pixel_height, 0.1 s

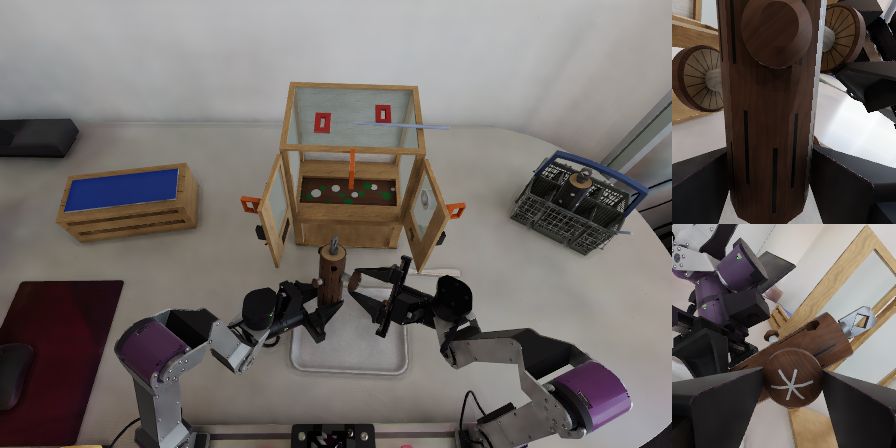R 48 682 281, -90 9 43, 28 -62 73, 46. L 0 768 282, 83 27 48, 55 -26 -80, 51. Camera 848, 1 85 52, 100 -1 0

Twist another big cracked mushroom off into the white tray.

R357282167452505523497 L333296080500500500459
